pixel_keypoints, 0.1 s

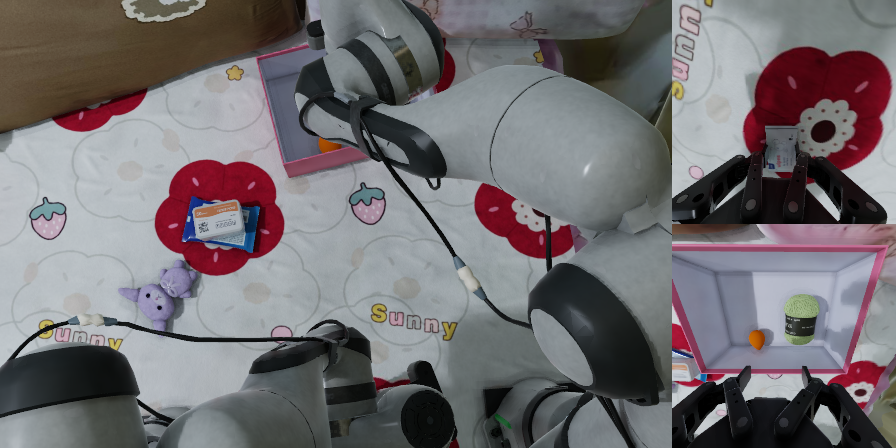R 47 -167 1036, 8 33 94, 97 -25 0, 83. L 46 328 1050, -17 29 94, 35 91 -22, 42. Camera 1111, 0 -22 -97

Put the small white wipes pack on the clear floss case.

R563324473526391475591367479 L543788472531806477522770473
